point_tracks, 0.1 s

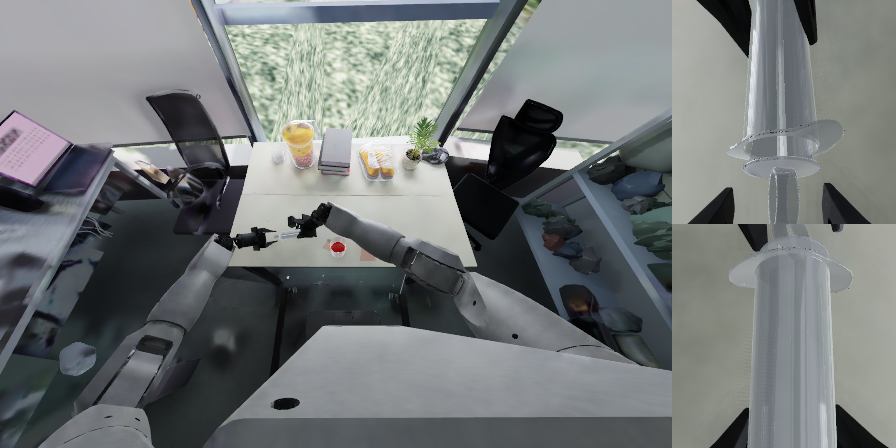R -177 44 885, -67 43 60, -18 -89 43, 37. L -284 58 870, 74 -8 67, 12 99 -1, 42. Base. Camera 874, 1 -44 -90
0: (313.9, 222.3, 0.813)
1: (299.1, 238.9, 0.873)
2: (298.0, 227.9, 0.897)
10: (247.2, 240.0, 0.790)
11: (275.4, 243.0, 0.870)
12: (273.8, 229.8, 0.871)
base: (0.000, 0.000, 0.000)

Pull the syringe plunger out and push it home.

0: (313.9, 222.3, 0.813)
1: (298.9, 237.6, 0.876)
2: (298.1, 229.1, 0.895)
10: (247.3, 239.9, 0.791)
11: (274.9, 238.4, 0.871)
12: (274.4, 234.1, 0.871)
